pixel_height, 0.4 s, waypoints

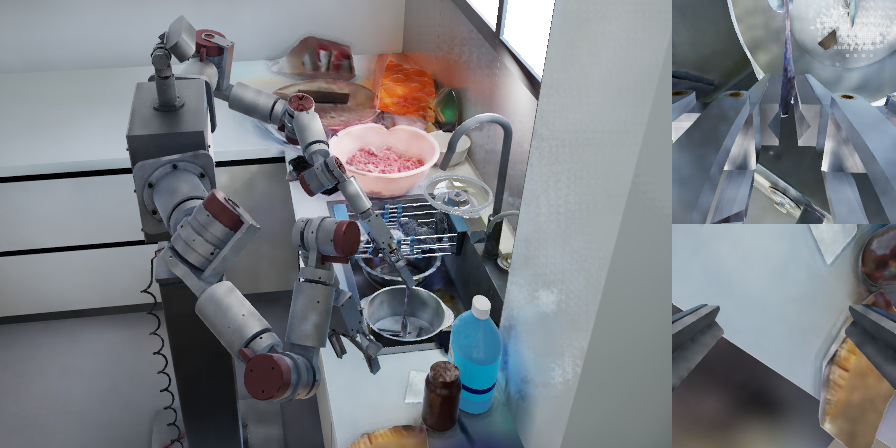R 48 1100 1094, 29 96 2, 71 -21 -67, 82. L 188 1196 1488, 53 77 -35, -21 52 83, 9. Camera 1405, 0 56 83, 100 0 0

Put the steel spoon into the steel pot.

R359364305500500500500 L406302139500500501491
